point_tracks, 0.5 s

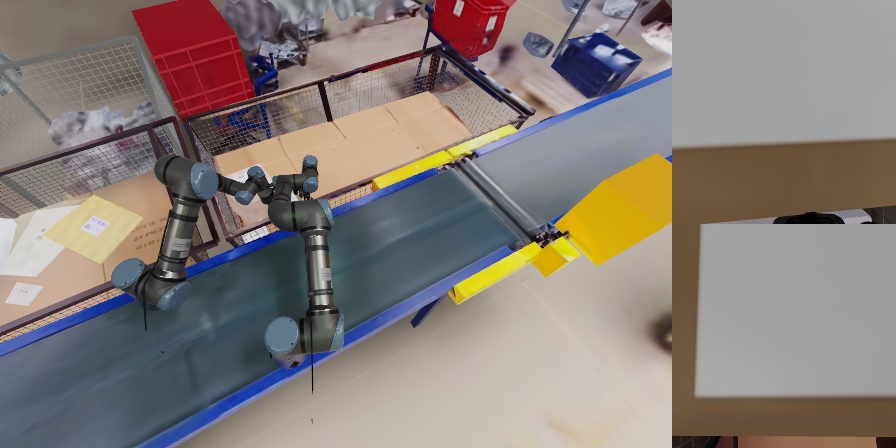R -186 -116 1766, -19 64 74, -45 -73 52, 88. L -338 -58 1713, 16 62 77, 45 65 -62, 0. Camera 1628, 0 -53 -85
0: (306.1, 188.6, 1.677)
1: (307.4, 210.4, 1.738)
2: (300.0, 197.5, 1.794)
10: (268.3, 198.9, 1.621)
11: (276.0, 214.7, 1.707)
12: (274.8, 212.4, 1.720)

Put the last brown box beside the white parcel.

0: (293.0, 197.3, 1.683)
1: (294.6, 218.7, 1.744)
2: (287.5, 205.6, 1.799)
10: (256.9, 206.6, 1.626)
11: (264.9, 221.7, 1.714)
12: (263.8, 219.4, 1.726)
